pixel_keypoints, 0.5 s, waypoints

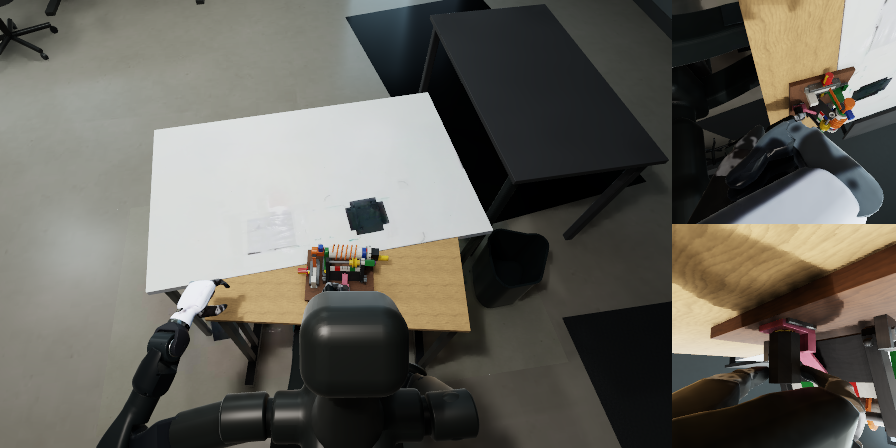R 28 215 1295, 62 -25 74, -69 -63 36, 25, tips -22 106 164, -24 151 180, -27 98 112, -47 103 114, -64 103 107. L -317 210 1137, 72 22 66, 5 -96 26, 44, tips 48 103 159, 50 170 163, 42 111 103, 62 113 95, 77 117 89. Camera 1272, 0 -52 -85

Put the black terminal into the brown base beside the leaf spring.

R485620500516609496501587504t500495502i499512501m500500500 L350603500392590501389628499t500501500i500499500
